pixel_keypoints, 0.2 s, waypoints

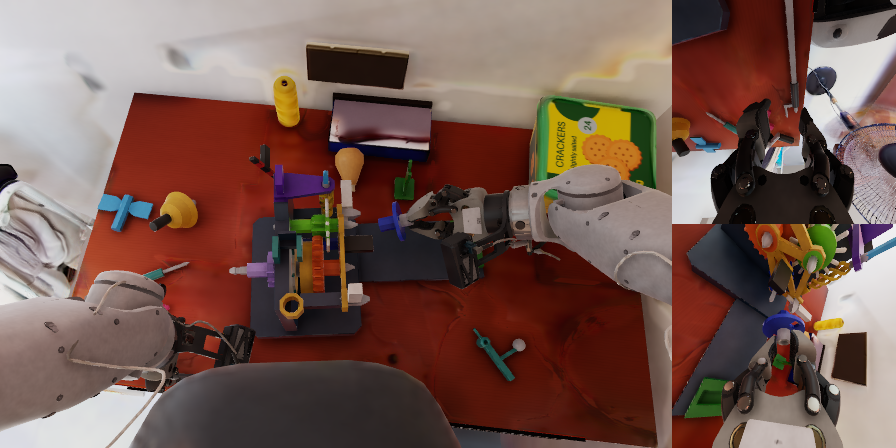R 119 -8 777, -88 6 47, -27 -87 -40, 18. L -235 205 754, -2 40 92, -15 91 -40, 36. Camera 852, 0 -37 -93

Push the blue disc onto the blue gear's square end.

R654504527575512511574496518 L316690524336747514345687520
